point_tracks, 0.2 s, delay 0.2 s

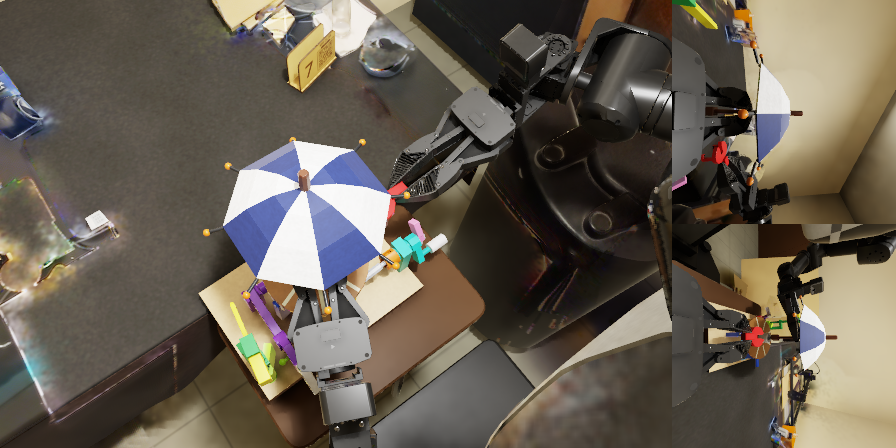R 82 -43 711, -78 62 1, -58 -73 35, 13. L -31 -2 622, -18 -96 19, 98 -17 8, 8. Camera 787, 0 -42 -91
0: (471.1, 133.5, 0.711)
1: (406.9, 199.8, 0.706)
2: (391.3, 181.8, 0.717)
10: (328.3, 327.5, 0.599)
11: (321.1, 220.4, 0.623)
12: (297.3, 224.5, 0.621)

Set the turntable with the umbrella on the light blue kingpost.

0: (471.0, 133.4, 0.711)
1: (403.8, 196.1, 0.708)
2: (394.3, 185.2, 0.715)
10: (328.4, 329.9, 0.611)
11: (319.1, 225.0, 0.634)
12: (302.1, 227.8, 0.632)
